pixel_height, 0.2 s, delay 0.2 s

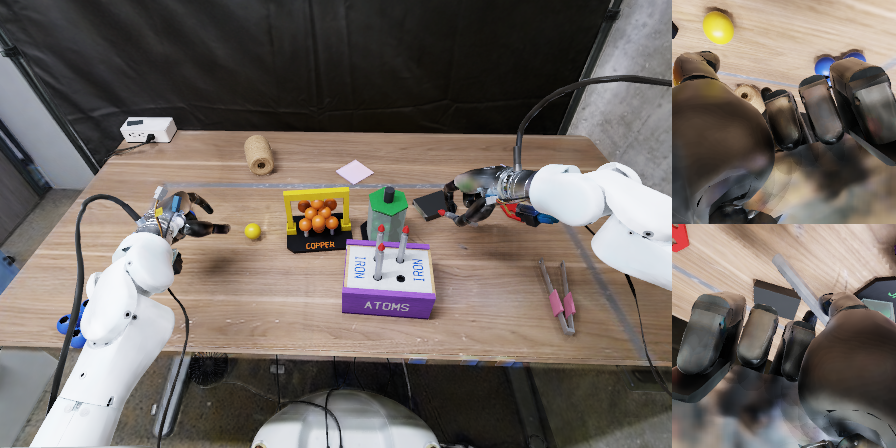R 237 524 509, -16 98 9, 2 9 -100, 8, tips -17 -151 236, -17 -170 237, -3 -138 146, 20 -138 142, 36 -148 131. L -254 530 505, 39 81 44, -71 -4 71, 53, tips -34 136 232, -34 198 232, -6 148 137, 11 154 131, 27 162 117. Camera 631, -1 73 68, 100 1 0

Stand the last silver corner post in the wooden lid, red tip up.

R447218128503506525492t500501500i500500500m500500500 L194215097496476501503t500501500i500499500m500500500r500500500
